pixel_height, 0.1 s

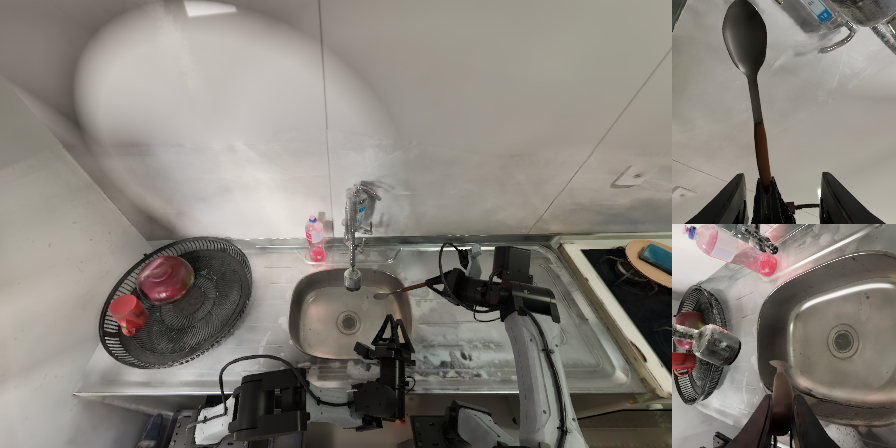R 218 616 339, -62 59 52, 68 73 -3, 11. L 121 676 265, 15 -13 98, -64 -77 0, 39. Camera 1013, -3 75 66, 100 3 0

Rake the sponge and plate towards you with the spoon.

R442280390497509491489 L394324329500501503501
